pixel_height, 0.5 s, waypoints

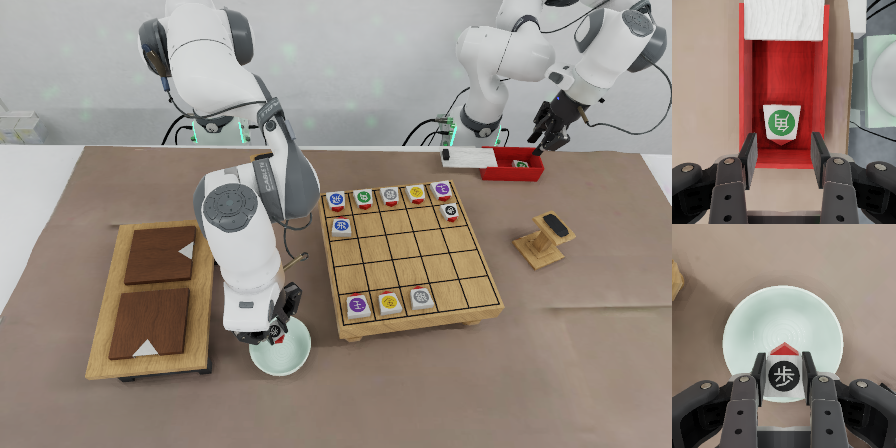R -98 769 309, 9 99 -9, -74 0 -67, 30. L 530 781 824, -21 98 0, 0 0 100, 44. Camera 873, 1 81 59, 100 -2 0

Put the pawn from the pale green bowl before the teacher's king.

R332280160506452509470 L535146092500500500501
